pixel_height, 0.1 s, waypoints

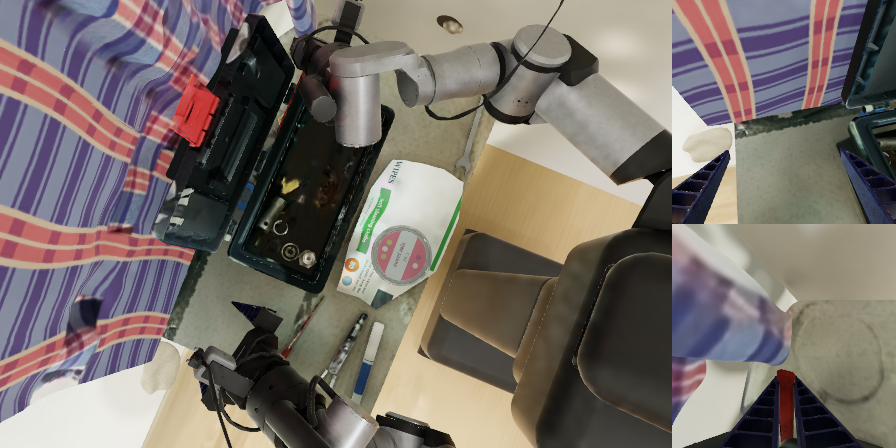R -38 858 381, -21 75 63, 89 41 -19, 14. L -194 784 -121, -68 58 44, 55 1 83, 103. Camera 984, 0 100 7, 100 0 0

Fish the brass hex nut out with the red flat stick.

R328034125501514500486
